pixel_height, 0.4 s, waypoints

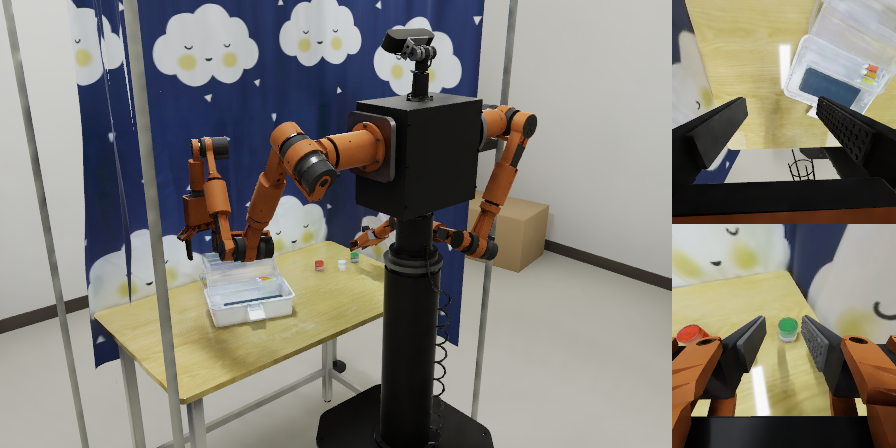R 81 861 2100, -35 58 74, 91 1 42, 40. L -393 693 1626, -2 100 3, 76 -1 65, 73. Camera 935, 0 34 94, 100 0 0

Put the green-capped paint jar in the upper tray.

R359248072500500499501 L203256242500500500500
